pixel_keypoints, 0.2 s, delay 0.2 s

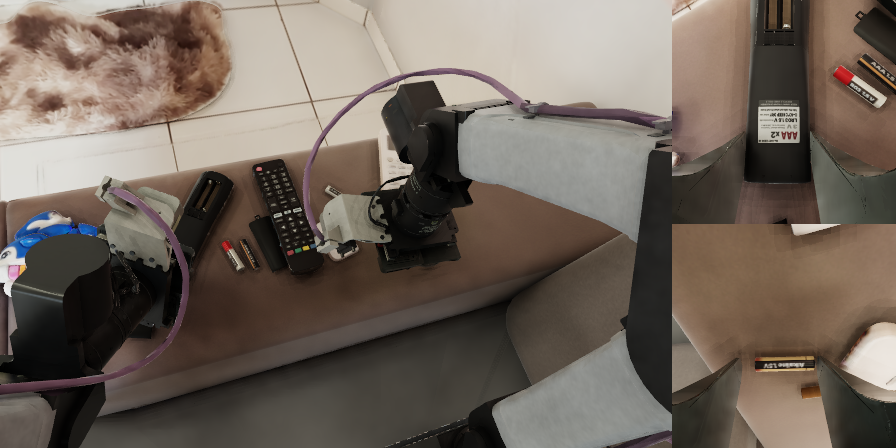R 115 27 644, -14 45 88, -22 -88 41, 56. L -203 51 574, 18 -49 86, 94 33 -1, 46. Camera 578, 15 -45 -88

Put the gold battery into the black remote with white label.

R615461497592561500577491496 L277665503354577504315556504
